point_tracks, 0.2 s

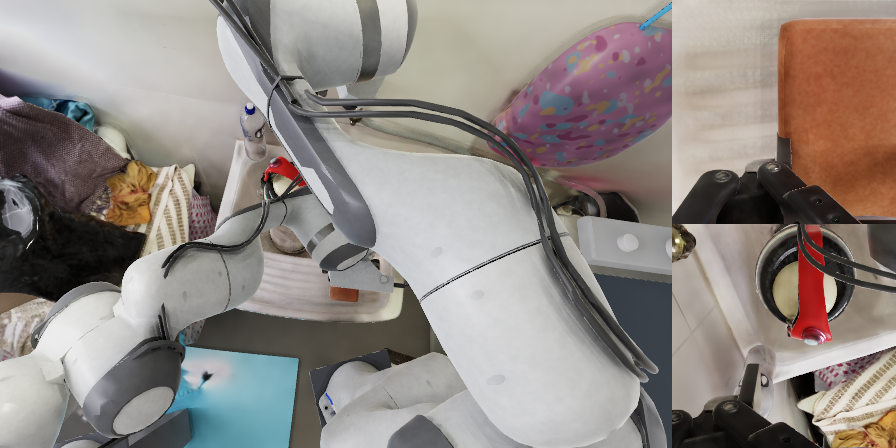R -47 -185 641, -14 31 94, -45 83 -34, 87. L 23 140 993, -14 53 83, -99 -13 -9, 64. Camera 983, 14 -31 -94
0: (314.2, 63.8, 0.528)
1: (322.8, 91.3, 0.659)
2: (292.9, 138.0, 0.623)
10: (353.3, 256.4, 0.893)
11: (328.9, 275.9, 0.990)
12: (360.8, 279.6, 0.997)

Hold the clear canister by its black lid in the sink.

0: (314.3, 63.7, 0.528)
1: (322.9, 91.2, 0.659)
2: (292.9, 138.0, 0.623)
10: (351.2, 255.8, 0.881)
11: (334.6, 276.3, 0.980)
12: (351.5, 278.3, 0.983)
